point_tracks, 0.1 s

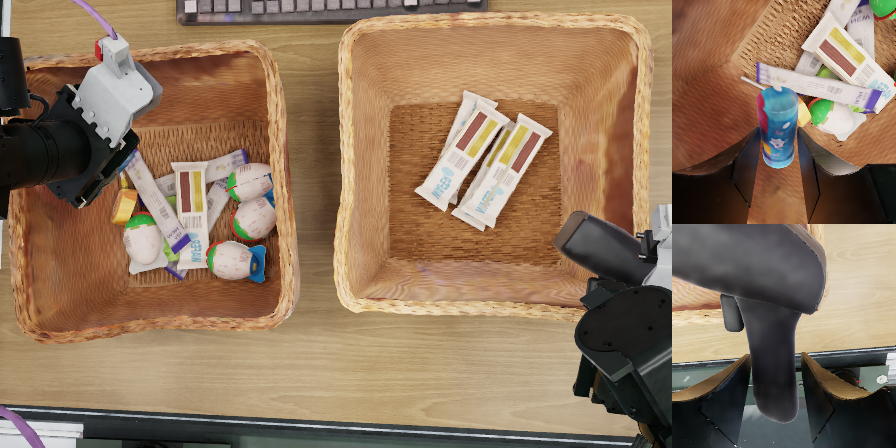R 245 104 592, 13 -37 92, 99 9 -11, 40. L -260 -68 755, 29 -20 93, 69 72 -6, 29. Camera 855, -11 -3 -99
0: (657.7, 431.2, 0.482)
1: (580.9, 338.5, 0.596)
2: (651.5, 346.1, 0.589)
10: (25.6, 177.8, 0.643)
11: (117.9, 178.6, 0.754)
12: (88.4, 146.9, 0.756)

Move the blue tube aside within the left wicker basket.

0: (657.3, 430.6, 0.482)
1: (604.0, 340.7, 0.594)
2: (627.6, 343.2, 0.591)
10: (33.2, 180.2, 0.661)
11: (123.3, 183.9, 0.770)
12: (99.4, 156.8, 0.775)
